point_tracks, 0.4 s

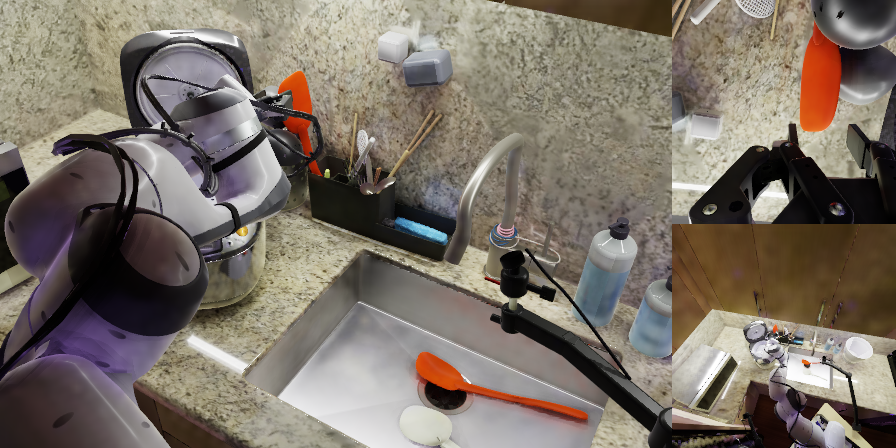R -105 -218 1127, 42 -42 80, -90 -9 42, 47. Camera 1004, 0 -79 -62
0: (237.0, 117.9, 1.031)
1: (291.8, 97.7, 1.113)
2: (258.1, 97.3, 1.141)

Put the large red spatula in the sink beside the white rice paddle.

0: (224.3, 109.8, 1.056)
1: (288.1, 98.5, 1.127)
2: (258.8, 92.1, 1.162)
